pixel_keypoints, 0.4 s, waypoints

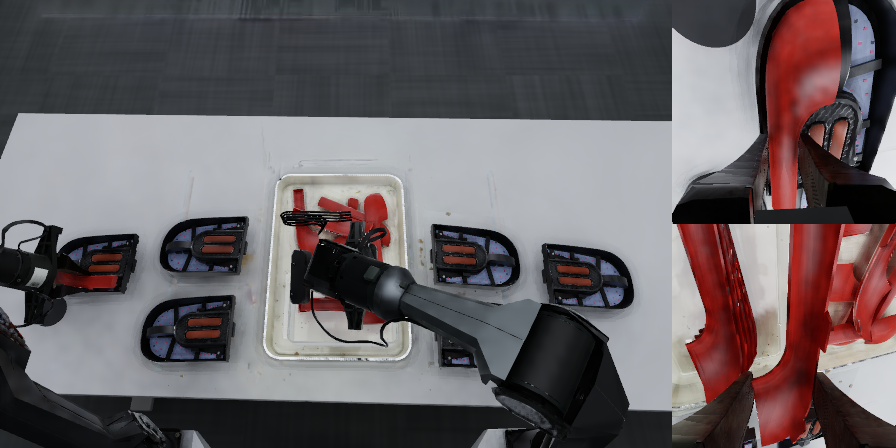R 47 86 793, 23 13 96, 2 -99 13, 44. L -447 100 835, 36 27 89, 5 -96 27, 22. Camera 856, -2 -43 -90

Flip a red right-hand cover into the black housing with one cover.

R511572495526598497526553495 L179566500247577496244594504
